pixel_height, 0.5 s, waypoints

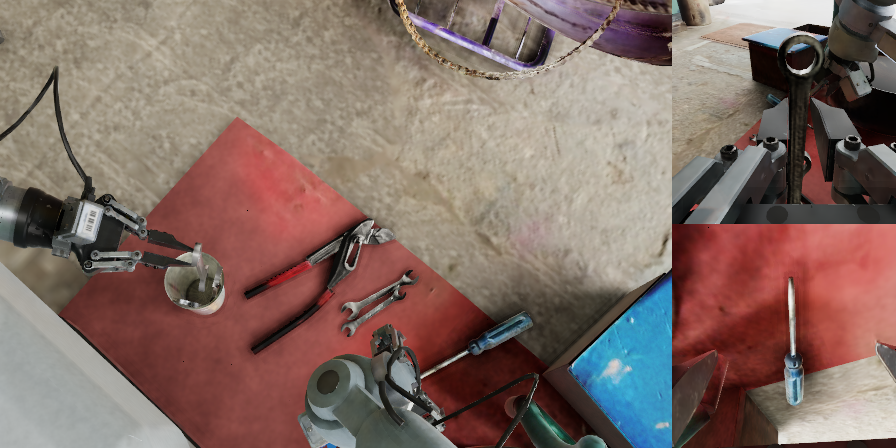R 114 1279 92, 33 93 17, -46 1 89, 101. L -169 1081 211, 96 19 -21, -20 -4 -98, 14. Camera 1362, 0 97 23, 100 0 0

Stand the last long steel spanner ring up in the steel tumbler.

R423374083500500500501 L194267205503498500496
